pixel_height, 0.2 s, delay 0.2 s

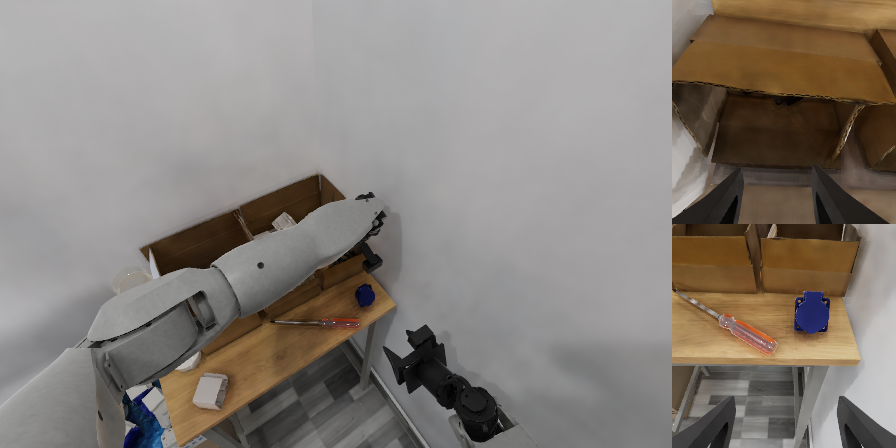R 136 731 294, -48 42 77, 84 -1 54, 63. L 16 684 544, -22 91 36, -82 3 -57, 41. Base. Camera 836, 0 75 67, 100 0 0

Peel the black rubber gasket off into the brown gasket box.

R400345110501500500501 L345242151500501501501 B500500499
